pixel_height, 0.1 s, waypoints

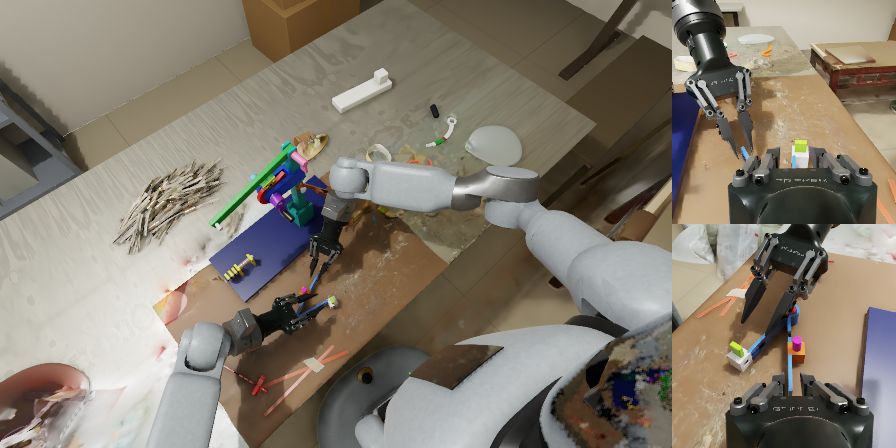R -57 926 289, -32 71 -63, -89 0 45, 19. L -45 897 213, 75 48 45, 53 -3 -85, 36. Camera 960, 0 90 44, 100 0 0

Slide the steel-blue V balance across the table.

R316277034499500500499 L320303061501503502501
